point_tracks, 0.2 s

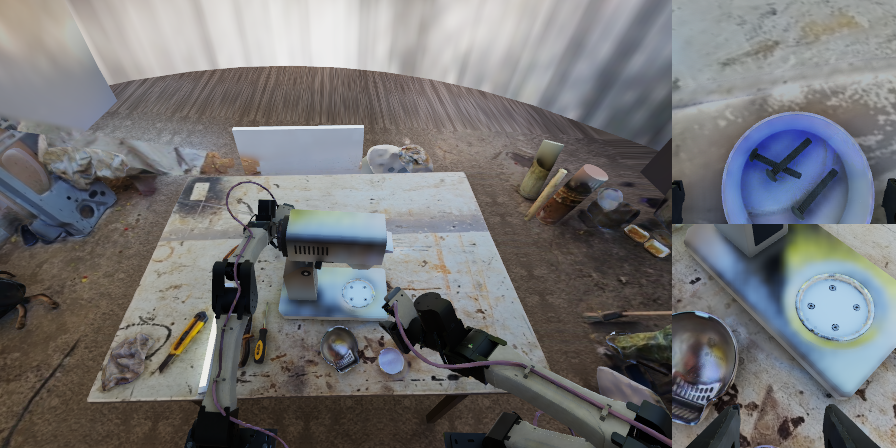R 132 241 779, -54 2 84, 71 -54 46, 36. L -184 22 1173, 26 1 97, 93 26 -25, 88. Camera 924, -1 -66 -75
0: (425.7, 332.9, 0.678)
1: (381.4, 327.4, 0.766)
2: (395.4, 312.3, 0.792)
10: (273.2, 230.0, 1.057)
11: (300.4, 233.5, 1.160)
12: (274.9, 226.0, 1.186)

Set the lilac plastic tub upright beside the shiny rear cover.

0: (425.7, 332.9, 0.678)
1: (381.4, 327.3, 0.767)
2: (395.3, 312.3, 0.792)
10: (275.0, 231.2, 1.069)
11: (302.0, 234.2, 1.172)
12: (276.5, 226.5, 1.199)
